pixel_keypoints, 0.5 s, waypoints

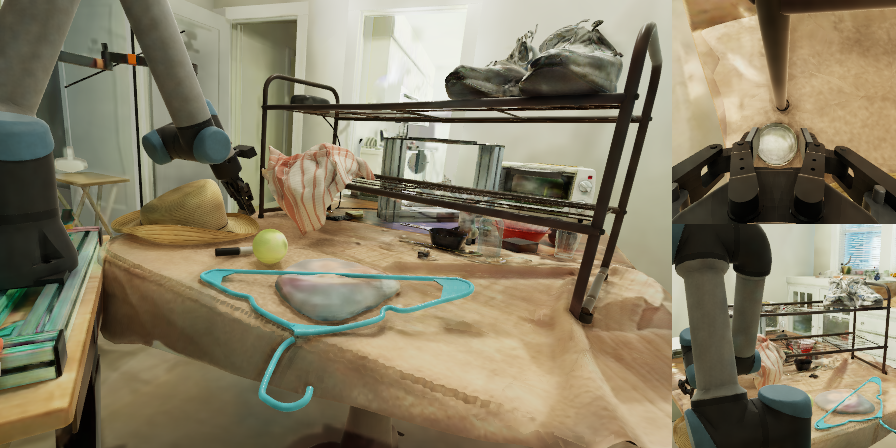R -258 -48 1001, 29 82 50, 64 22 -74, 41. Camera 232, 8 -97 -23

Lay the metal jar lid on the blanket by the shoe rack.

R392419499404470510418479489
